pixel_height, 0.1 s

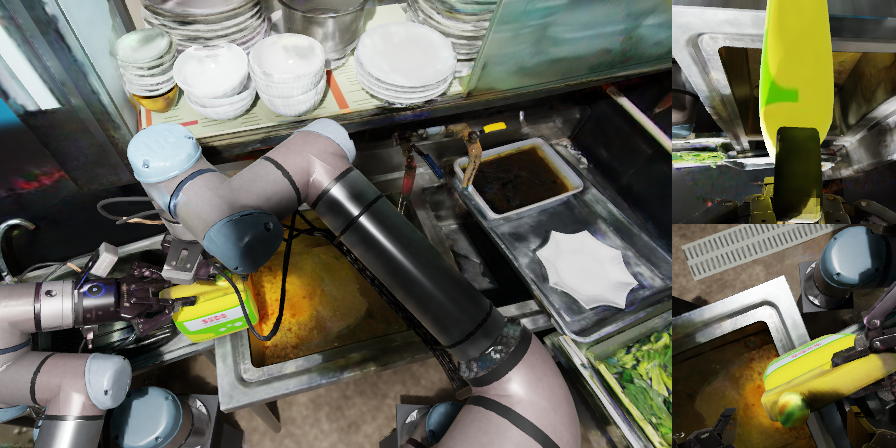R -188 631 309, -1 100 1, -99 -1 13, 87. L -253 672 287, 86 41 30, -33 0 94, 30. Camera 1087, 2 83 55, 100 -3 0

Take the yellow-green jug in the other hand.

R222272455500497499500 L188292415500500500471
